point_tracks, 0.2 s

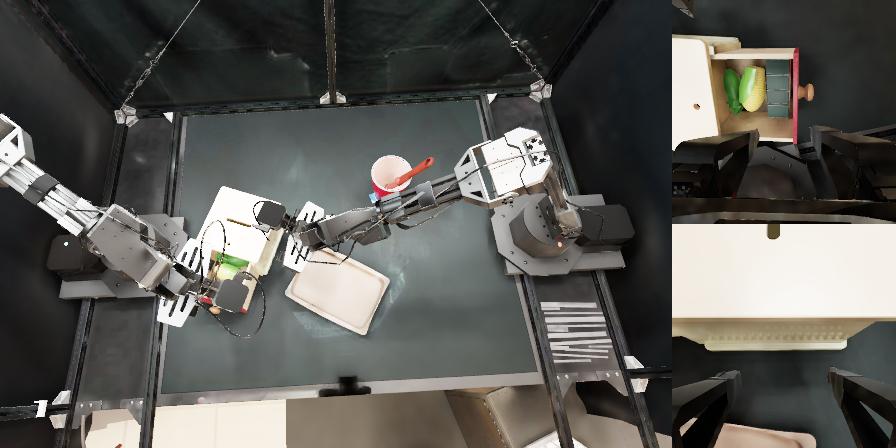R -112 42 926, -50 13 86, 32 -89 33, 67. L -268 124 781, 0 28 96, -26 93 -26, 46. Camera 926, -2 -37 -93
0: (310.7, 236.4, 0.824)
1: (280.9, 259.2, 0.912)
2: (294.3, 225.2, 0.940)
10: (175.1, 278.4, 0.666)
11: (193.2, 303.6, 0.772)
12: (205.0, 271.1, 0.790)

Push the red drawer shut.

0: (310.5, 235.0, 0.817)
1: (279.9, 258.1, 0.905)
2: (293.4, 223.9, 0.934)
10: (172.1, 300.6, 0.669)
11: (196.0, 309.5, 0.783)
12: (200.5, 297.0, 0.789)
